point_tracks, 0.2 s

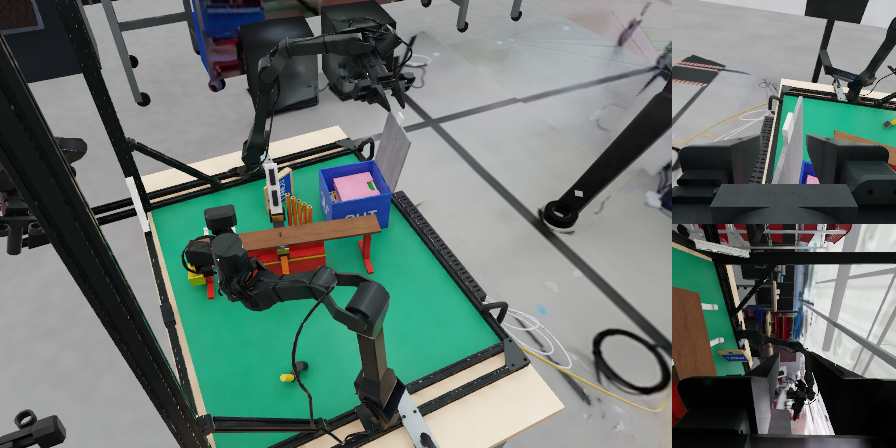R -258 -17 1082, -28 -71 64, 3 -67 -74, 33. L 163 -323 1310, 41 86 -30, -87 26 -42, 43. Camera 1052, 0 -70 -71
0: (229.4, 256.6, 1.005)
1: (223.5, 224.2, 1.101)
2: (220.2, 208.2, 1.062)
10: (376.5, 72.5, 1.346)
11: (386.0, 107.9, 1.297)
12: (404.9, 104.2, 1.323)

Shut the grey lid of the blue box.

0: (229.5, 256.4, 1.005)
1: (223.6, 224.2, 1.102)
2: (220.3, 207.9, 1.062)
10: (379.4, 77.4, 1.339)
11: (389.4, 113.2, 1.290)
12: (407.9, 109.4, 1.316)
